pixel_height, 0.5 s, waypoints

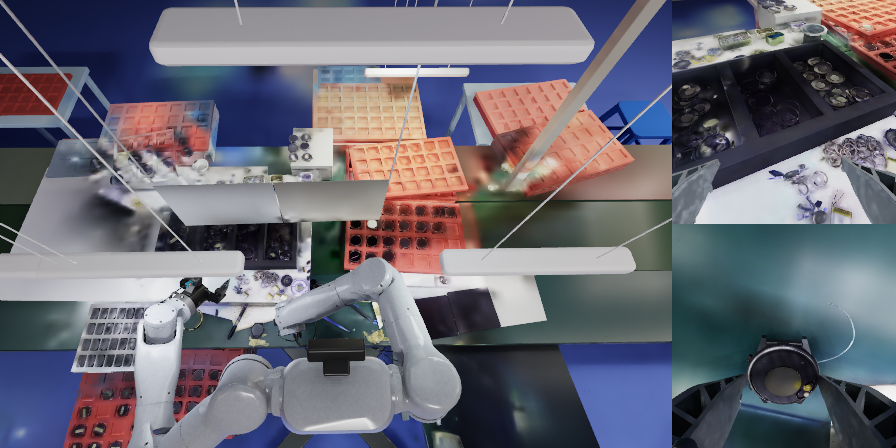R -138 1297 267, -5 98 20, -97 0 -25, 46. L -388 1110 359, 31 58 75, 93 -1 -38, 83. Camera 1315, 1 89 45, 100 -1 0

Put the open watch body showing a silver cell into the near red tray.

R299318051500499501455
